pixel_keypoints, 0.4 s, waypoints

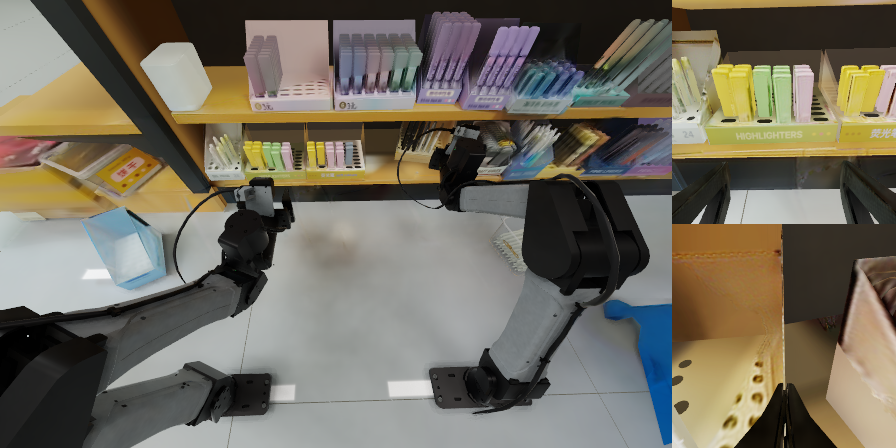R 349 -238 657, 29 -72 63, 96 25 -16, 2. L -158 -76 521, -3 -79 61, 100 -2 3, 70. Camera 468, 0 -55 -84

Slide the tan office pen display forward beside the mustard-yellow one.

R597433452589396461593397465 L428514500456454500417454500
